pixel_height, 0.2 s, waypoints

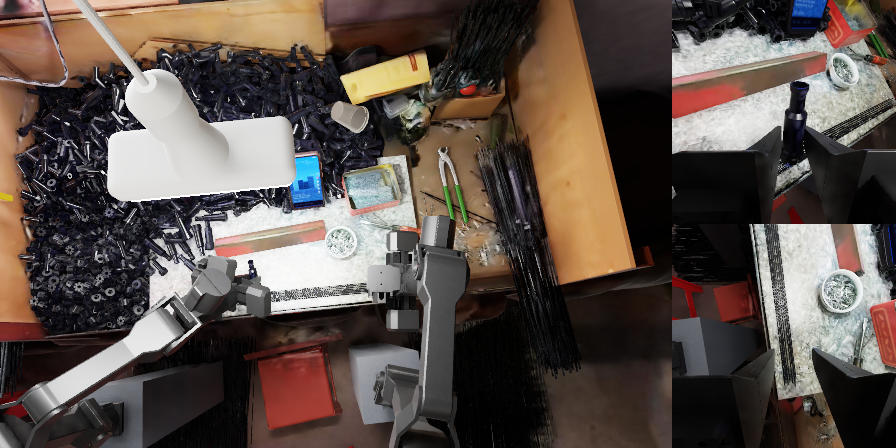R 105 876 97, -32 94 7, 2 -6 100, 34. L -181 927 109, 46 75 47, 89 -37 -28, 17. Camera 1006, 0 97 24, 100 0 0

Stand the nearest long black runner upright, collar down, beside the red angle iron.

R387282130500499500501 L267272080535516499495
